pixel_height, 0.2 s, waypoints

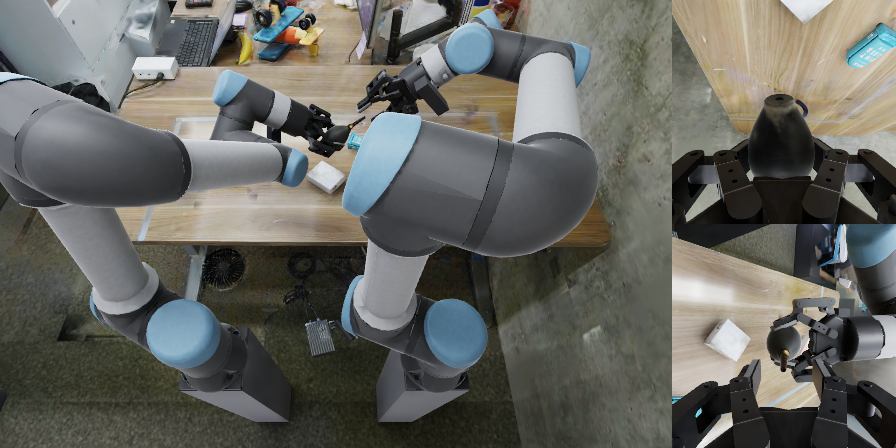R 66 628 675, -77 64 -7, -64 -77 -6, 48. L -8 706 669, 80 60 6, -9 1 100, 39. Camera 918, -2 86 52, 100 2 0

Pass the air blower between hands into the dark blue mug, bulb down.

R371113290500500500499 L347132234501500500485
